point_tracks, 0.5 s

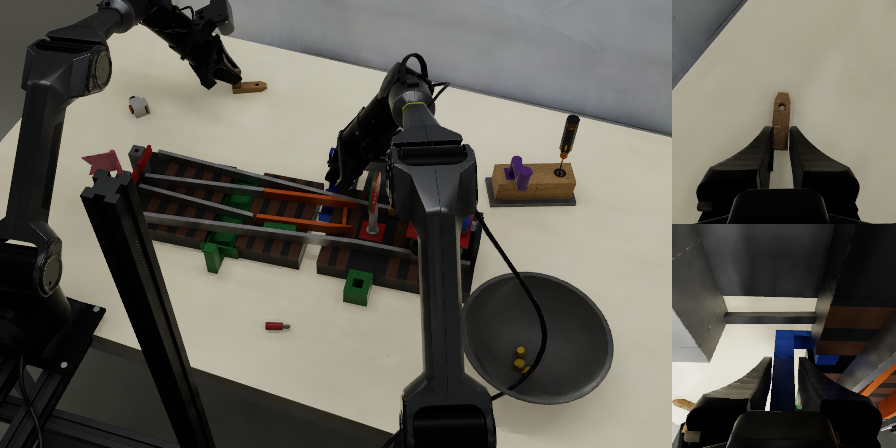R 0 -86 1251, -45 47 76, -24 75 -61, 23. L -187 -273 1398, 62 40 67, 18 76 -62, 14. Camera 960, 0 -63 -78
0: (371.9, 129.7, 1.159)
1: (339.1, 161.7, 1.264)
2: (332.7, 180.3, 1.238)
10: (183.9, 36.8, 1.317)
11: (234.4, 80.2, 1.388)
12: (232.5, 68.2, 1.409)

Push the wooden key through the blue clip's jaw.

0: (371.7, 130.0, 1.160)
1: (337.2, 166.8, 1.257)
2: (334.2, 175.6, 1.245)
10: (184.3, 36.3, 1.318)
11: (234.6, 76.9, 1.393)
12: (233.6, 69.8, 1.405)
